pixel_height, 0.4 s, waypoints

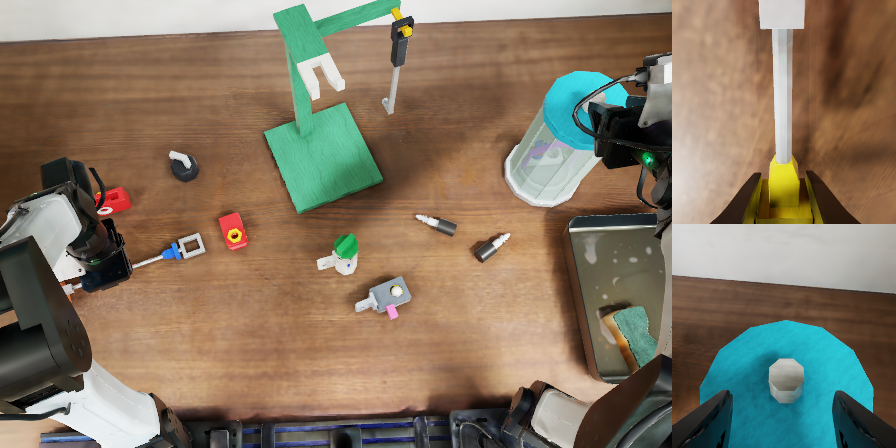R 356 632 410, -14 51 85, 99 -1 17, 50. L -367 867 257, -9 100 -4, -39 0 92, 23. Camera 890, -1 93 36, 100 1 0

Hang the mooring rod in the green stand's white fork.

R613107259 L101252074509500504477
